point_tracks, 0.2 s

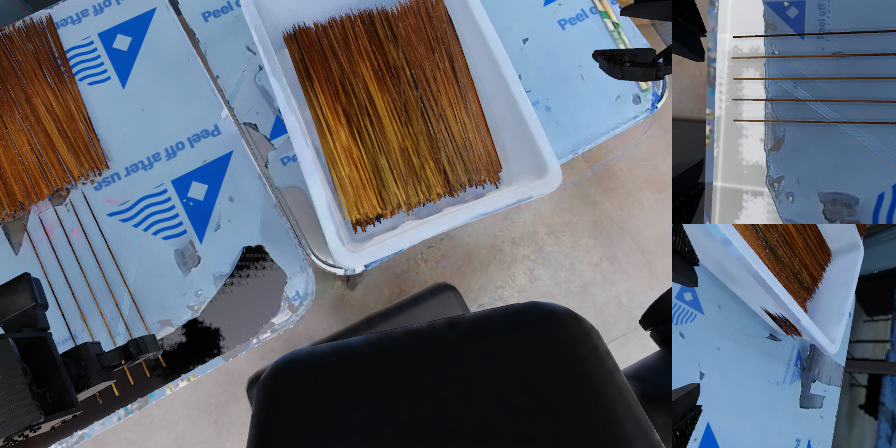R 412 -298 708, -67 -32 67, 58 -79 19, 82. L -318 217 684, 2 23 97, 87 -48 10, 82. Camera 823, 0 -20 -98
0: (693.1, 35.9, 0.628)
1: (585.4, 56.0, 0.698)
2: (616.1, 9.2, 0.718)
10: (79.2, 376.3, 0.567)
11: (155.5, 351.6, 0.689)
12: (92.7, 386.2, 0.679)

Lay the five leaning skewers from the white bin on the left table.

done
